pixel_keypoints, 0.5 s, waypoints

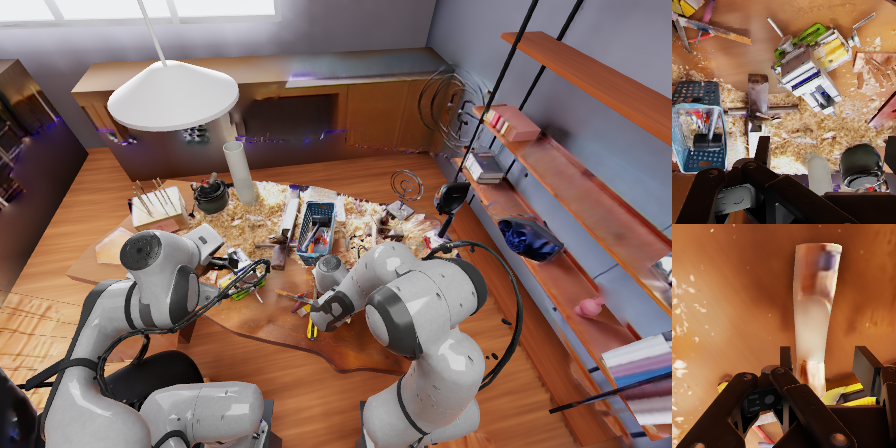R -22 326 1117, -1 62 78, -35 73 -58, 55. L -338 118 824, -3 21 98, -100 -2 -2, 89. Camera 1114, 3 -64 -76

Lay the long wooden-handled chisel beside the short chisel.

R494609526497618519491640525
